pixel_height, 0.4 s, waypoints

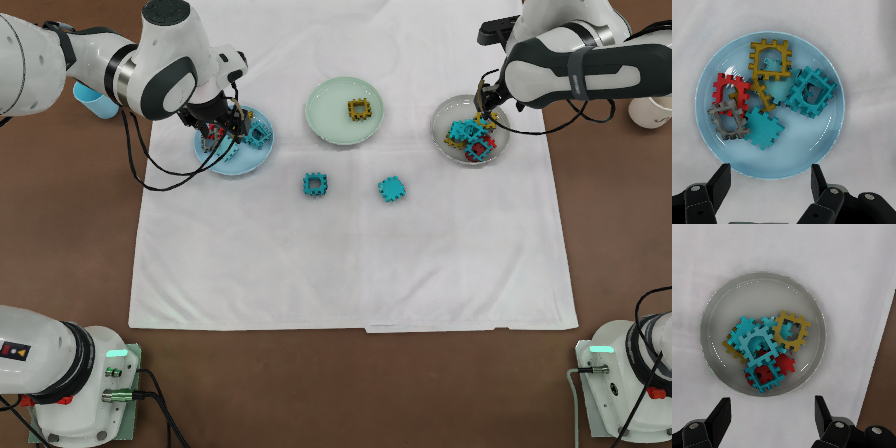R 326 884 569, 1 100 0, 97 -1 24, 72. L -258 924 539, 1 100 -2, 98 -2 -21, 71. Camera 1031, -2 94 34, 100 2 0

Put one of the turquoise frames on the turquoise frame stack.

R487122108500500500501 L224134108502500502501
